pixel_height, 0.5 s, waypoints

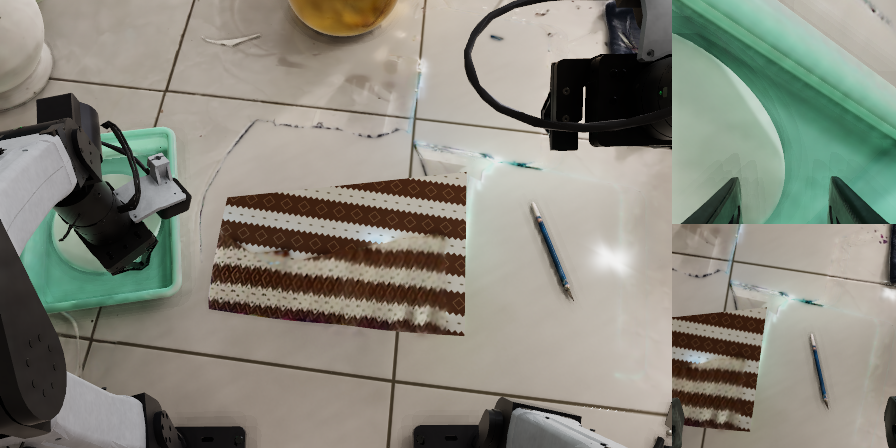R 242 394 275, -1 88 48, 100 -1 3, 98. L -264 680 250, 1 100 -2, 68 -2 -74, 42. Camera 718, 1 92 39, 100 -1 0

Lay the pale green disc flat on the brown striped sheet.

L137257017499499500499
